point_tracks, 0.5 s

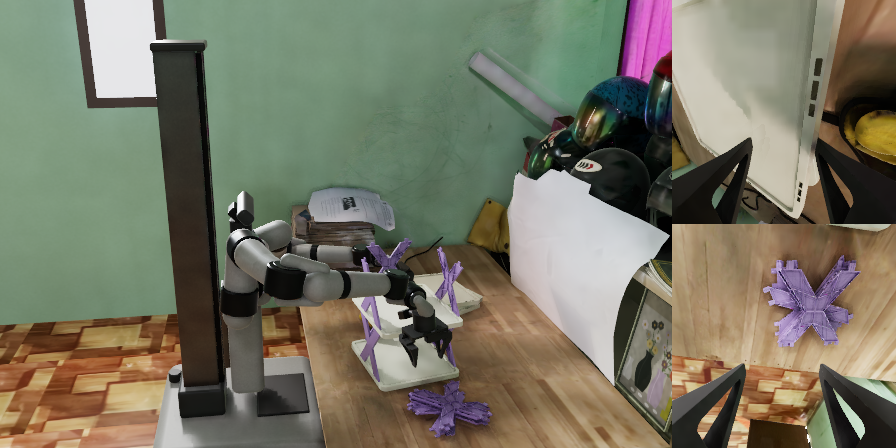R 232 342 1632, 11 94 33, 92 -23 33, 72. L 242 238 2291, 43 75 50, -80 57 -17, 61. Base. Camera 1079, 0 -94 -34
0: (423.9, 316.4, 1.592)
1: (411.2, 363.7, 1.617)
2: (442.8, 352.9, 1.647)
10: (390.8, 266.5, 2.231)
11: (394.7, 297.4, 2.284)
12: (412.6, 284.0, 2.298)
base: (0.000, 0.000, 0.000)

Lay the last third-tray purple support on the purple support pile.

0: (423.8, 316.5, 1.592)
1: (411.1, 363.9, 1.617)
2: (442.8, 353.0, 1.647)
10: (388.3, 257.1, 2.207)
11: (391.1, 289.6, 2.255)
12: (409.9, 276.7, 2.271)
